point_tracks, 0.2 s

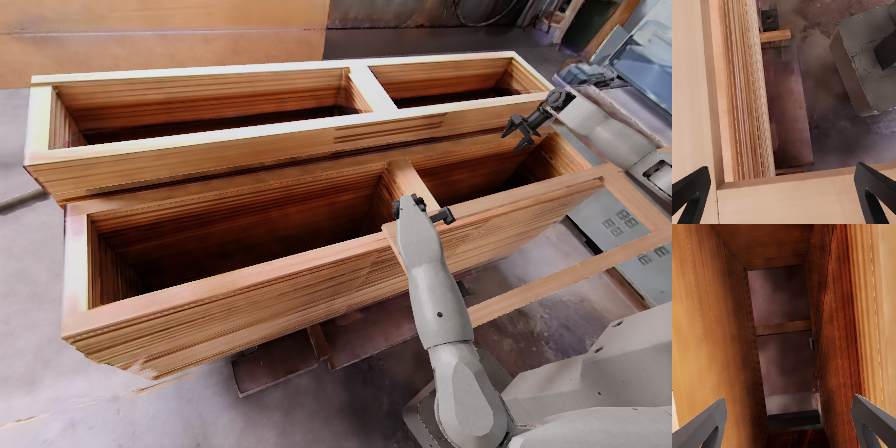R 688 -323 1285, -49 57 67, -27 -82 50, 76. L 249 47 964, 35 40 85, 26 83 -50, 89. Base. Camera 1775, 17 -55 -82
0: (536.9, 119.0, 1.205)
1: (516.2, 151.2, 1.261)
2: (503.3, 134.4, 1.309)
10: (414.0, 223.7, 0.862)
11: (427.0, 256.0, 0.936)
12: (412.8, 224.6, 0.991)
base: (0.000, 0.000, 0.000)

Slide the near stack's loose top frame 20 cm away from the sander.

0: (536.9, 119.0, 1.205)
1: (516.2, 151.2, 1.260)
2: (503.3, 134.4, 1.309)
10: (414.0, 223.7, 0.861)
11: (427.0, 256.0, 0.936)
12: (412.8, 224.6, 0.990)
base: (0.010, 0.002, 0.009)
